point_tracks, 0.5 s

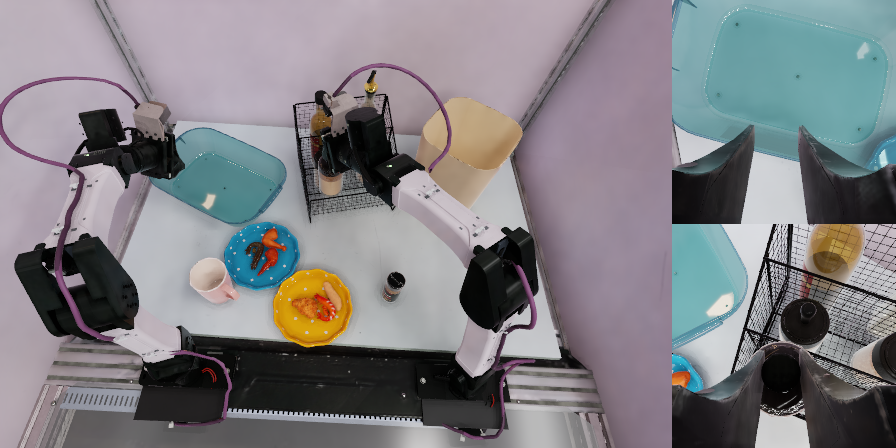R -15 -169 818, -50 -46 73, 85 -45 29, 23. L -386 -148 845, 22 -36 91, 96 25 -13, 30. Camera 864, 2 -51 -86
0: (357.6, 169.1, 0.730)
1: (321.4, 154.7, 0.811)
2: (337.4, 147.4, 0.824)
10: (137.9, 173.8, 0.736)
11: (184.0, 164.7, 0.841)
12: (165.0, 159.8, 0.848)

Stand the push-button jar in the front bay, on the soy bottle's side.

0: (354.3, 182.7, 0.777)
1: (322.3, 166.9, 0.860)
2: (333.7, 161.6, 0.870)
10: (138.0, 173.8, 0.736)
11: (183.9, 164.6, 0.842)
12: (165.3, 159.9, 0.848)
